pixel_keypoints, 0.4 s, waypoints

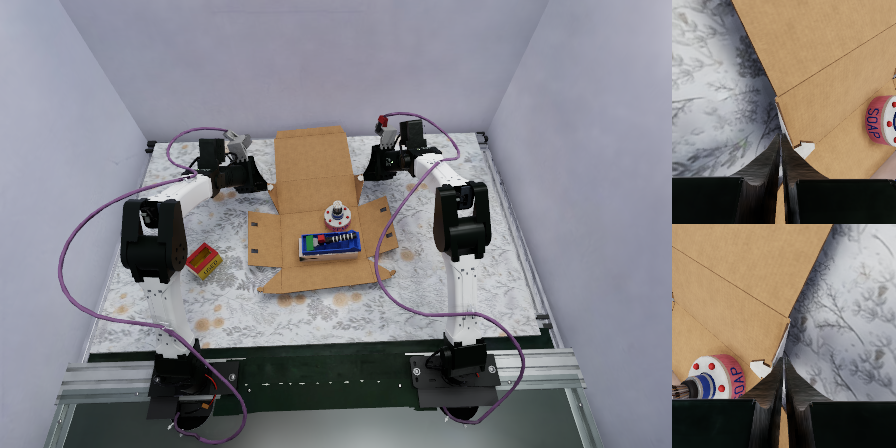R 85 -144 1077, -72 -5 69, 69 -20 70, 0. L -205 -114 1062, 60 -18 78, 79 2 -61, 0. Camera 913, -1 -53 -85

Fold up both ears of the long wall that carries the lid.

R563427501527430501531429501 L397449500432443500428444500
